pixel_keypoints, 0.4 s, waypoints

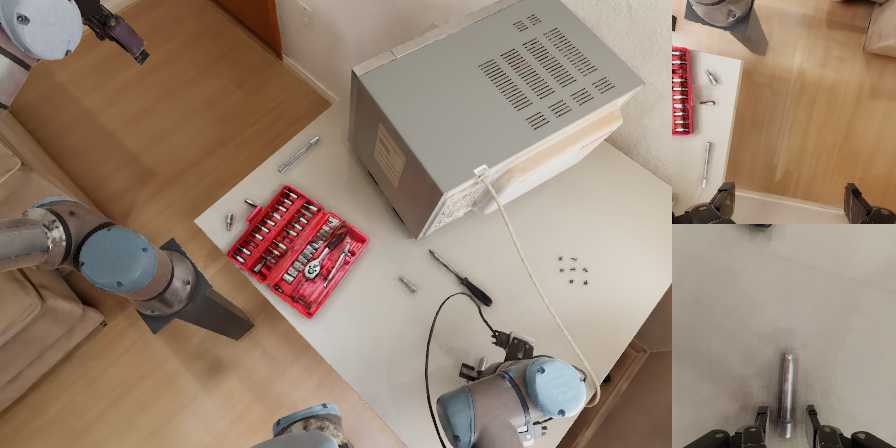R 301 331 841, -1 35 94, 93 36 -13, 32. L -369 -309 710, 10 21 97, -82 -54 20, 88. Camera 928, 0 -36 -93

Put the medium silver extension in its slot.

R663742510636737506646744511 L242161500271219499312257501
